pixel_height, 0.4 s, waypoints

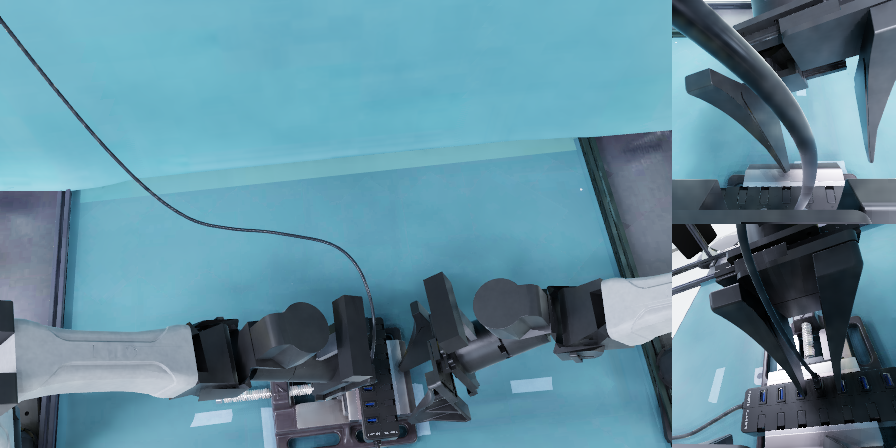R 100 882 167, -84 47 -26, -9 34 93, 74. L 40 889 198, 84 53 9, 11 0 -99, 29. Camera 963, 0 91 42, 100 0 0

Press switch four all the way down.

R450378141501502524499 L333367118503500489532
